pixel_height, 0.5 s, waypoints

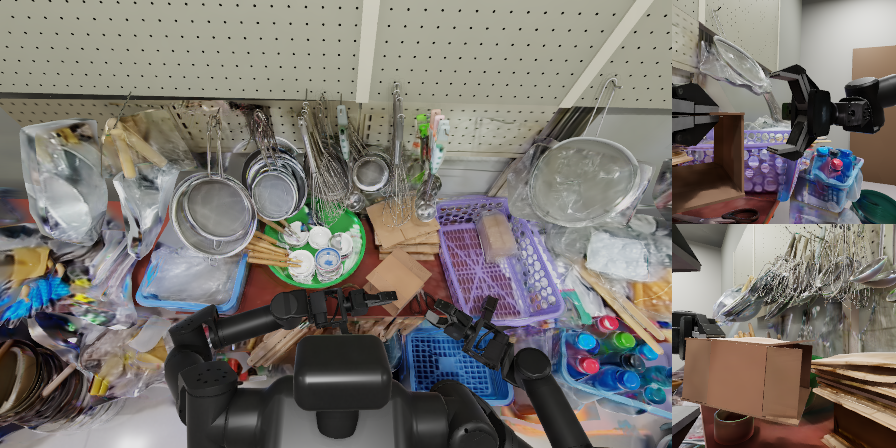R 267 959 274, -82 1 57, 1 100 0, 107. L 169 961 299, 98 0 18, 0 100 -2, 2. Camera 1172, 1 87 49, 100 -1 0

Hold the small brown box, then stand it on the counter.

R426305213500500500500 L384291251502539500498
